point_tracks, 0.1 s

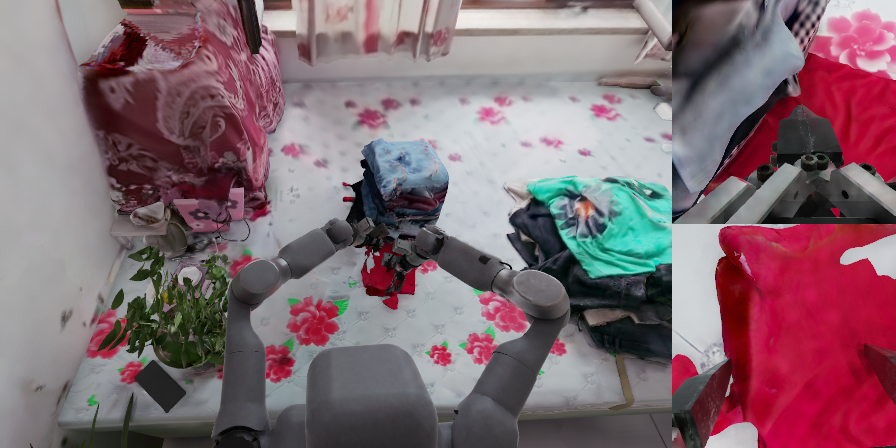R 190 218 1267, -35 56 75, 13 -77 63, 88. L 204 71 1292, 68 12 73, 34 82 -46, 0. Camera 1141, 1 -63 -78
0: (402.5, 267.2, 1.176)
1: (386.0, 294.7, 1.233)
2: (387.0, 269.5, 1.301)
10: (370.3, 239.7, 1.205)
11: (390.3, 244.7, 1.287)
12: (388.1, 240.3, 1.296)

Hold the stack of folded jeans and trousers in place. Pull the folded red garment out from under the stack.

0: (402.4, 268.1, 1.179)
1: (386.1, 295.1, 1.236)
2: (387.0, 270.8, 1.302)
10: (370.5, 239.2, 1.212)
11: (390.2, 243.9, 1.295)
12: (388.0, 239.5, 1.304)
